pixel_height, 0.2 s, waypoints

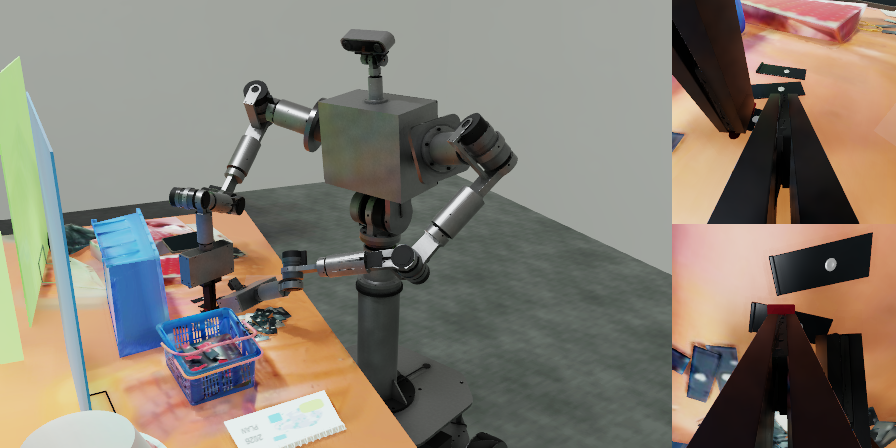R -337 819 1613, 0 100 0, 67 0 74, 0. L -307 821 1631, -69 44 58, 63 -2 78, 0. Base. Camera 840, 0 34 94, 100 0 0

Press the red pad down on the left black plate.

R210305020 L223302019500500500500 B500500500
